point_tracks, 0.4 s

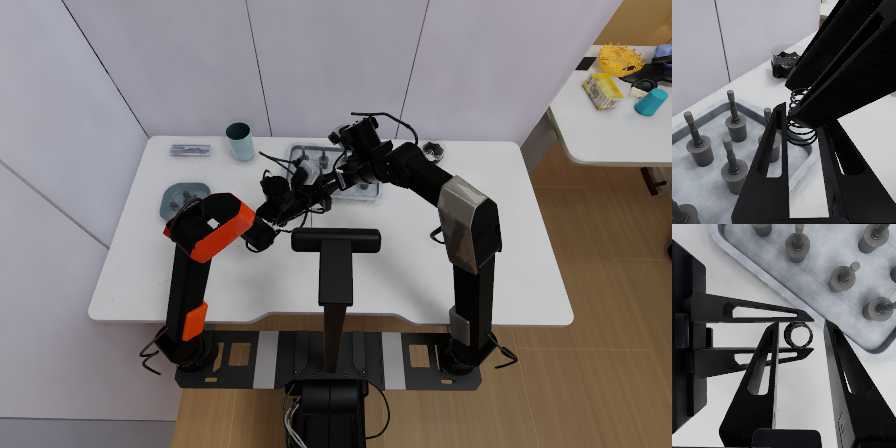R 19 -127 868, -38 -9 92, 83 -48 29, 27. L 15 -118 883, 83 -48 29, 56 72 -40, 17. Camera 873, 2 -49 -87
0: (366.1, 169.5, 0.757)
1: (335.7, 176.1, 0.861)
2: (351.4, 167.7, 0.874)
10: (300.5, 198.6, 0.848)
11: (346.2, 181.3, 0.875)
12: (337.7, 171.4, 0.890)

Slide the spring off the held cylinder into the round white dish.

0: (365.8, 170.5, 0.760)
1: (339.2, 175.5, 0.867)
2: (347.7, 170.9, 0.875)
10: (300.6, 198.5, 0.847)
11: (344.6, 179.4, 0.878)
12: (339.3, 173.2, 0.887)
